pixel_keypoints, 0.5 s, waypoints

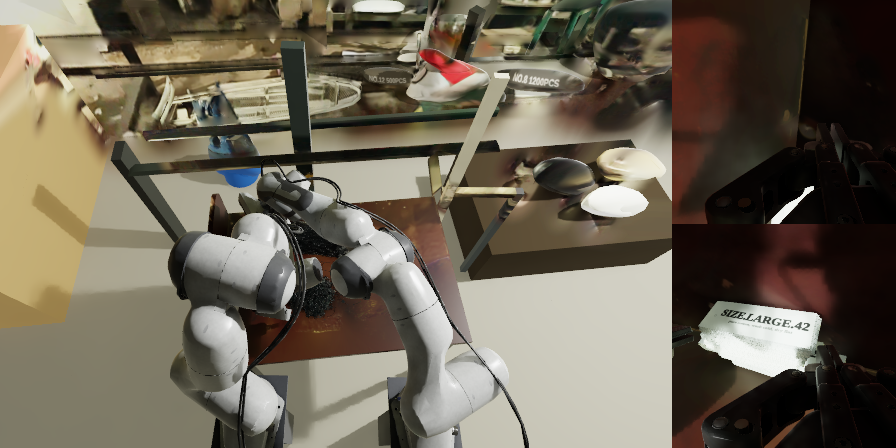R -352 79 1314, -70 69 16, -47 -62 63, 2. L -338 240 1241, -84 32 44, -53 -32 -78, 7. Camera 1247, 1 -51 -86

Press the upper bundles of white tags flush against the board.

R420498506397535509397532505 L421598498390611495399614501
